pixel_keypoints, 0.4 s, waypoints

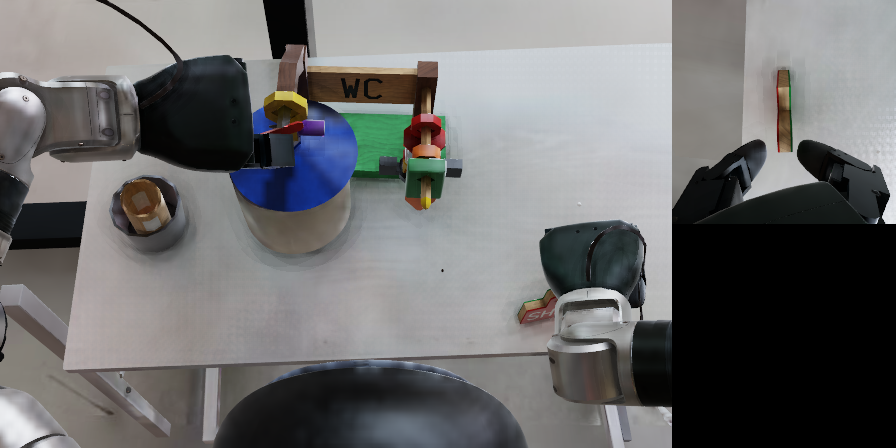R 244 66 756, 28 39 88, -18 -87 45, 25, tips -14 69 131, -14 102 128, -50 44 61. L -98 -61 655, -5 27 96, 99 10 2, 51, tips 31 55 123, 34 116 129, 53 42 46. Camera 766, -3 -46 -89

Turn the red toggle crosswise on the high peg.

R743533500751635498735565502t500500500i500499500m500500500 L359283511421383510332369508t500501500i500500500
